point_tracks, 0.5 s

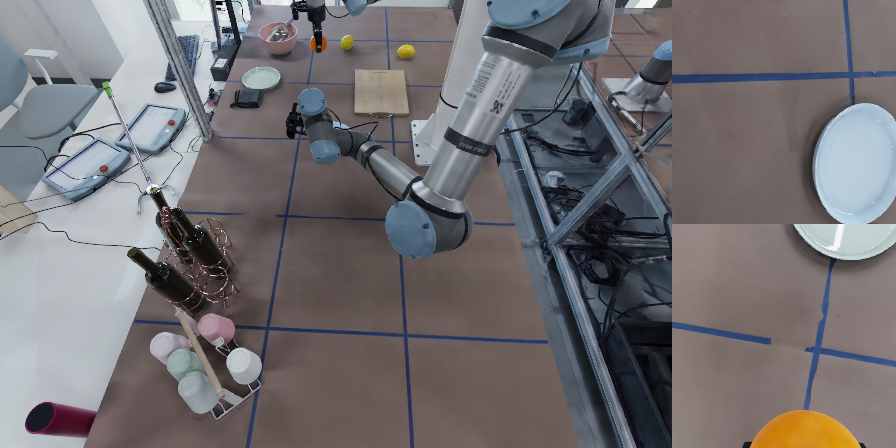R -77 -770 1502, 2 56 83, -12 -82 56, 66. L -45 -279 1228, 7 16 98, 12 -98 15, 87. Camera 1001, -1 -56 -83
0: (316.5, 17.5, 1.403)
1: (319.1, 52.0, 1.478)
2: (317.3, 41.5, 1.526)
10: (319.5, 131.3, 1.110)
11: (325.3, 131.4, 1.237)
12: (321.5, 160.0, 1.220)

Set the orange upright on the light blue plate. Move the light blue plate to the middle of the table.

0: (316.2, 16.8, 1.400)
1: (318.4, 48.9, 1.486)
2: (317.4, 43.3, 1.512)
10: (319.1, 131.5, 1.107)
11: (324.9, 131.6, 1.234)
12: (321.1, 160.4, 1.217)
